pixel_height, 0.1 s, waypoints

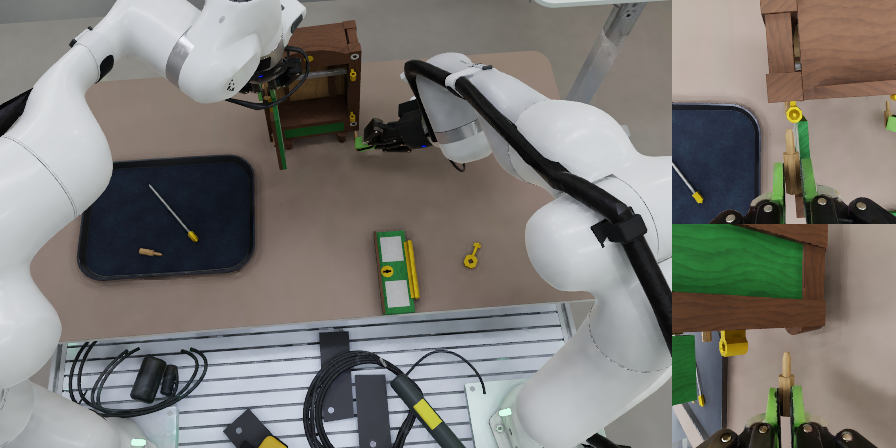R 37 1094 701, -77 62 14, 63 77 10, 10. L -132 880 674, -3 97 26, 99 0 15, 10. Camera 1156, -1 90 43, 100 1 0

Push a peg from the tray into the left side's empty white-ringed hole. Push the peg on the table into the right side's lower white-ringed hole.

R361140064501499499490 L265085276500499500490
